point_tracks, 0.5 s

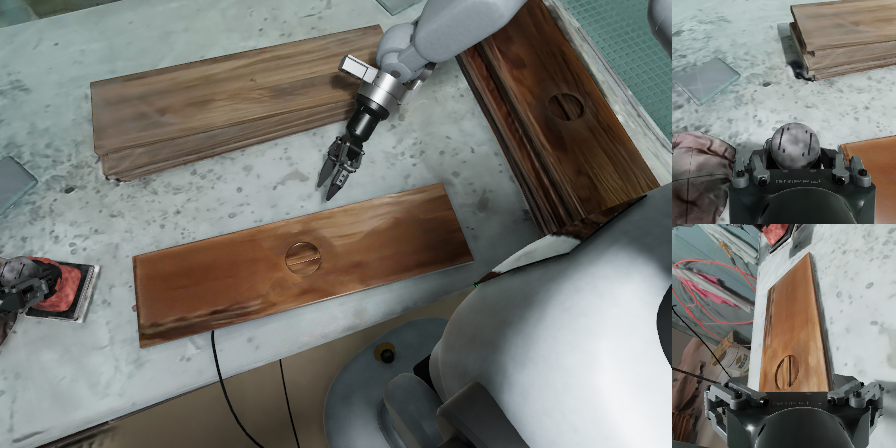R -27 -59 817, -51 84 17, -19 -30 93, 101. L -496 81 706, -6 -29 96, 100 -9 4, 63. Camera 823, 0 -39 -92
0: (354.3, 137.6, 0.797)
1: (327.3, 201.3, 0.760)
2: (316.9, 186.1, 0.874)
10: (-19.4, 308.0, 0.591)
11: (59.6, 271.1, 0.708)
12: (8.1, 275.8, 0.705)

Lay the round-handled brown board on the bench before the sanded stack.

0: (355.1, 137.9, 0.798)
1: (328.2, 201.5, 0.762)
2: (317.9, 186.3, 0.876)
10: (2.4, 306.7, 0.599)
11: (66.8, 272.5, 0.714)
12: (41.5, 273.8, 0.714)
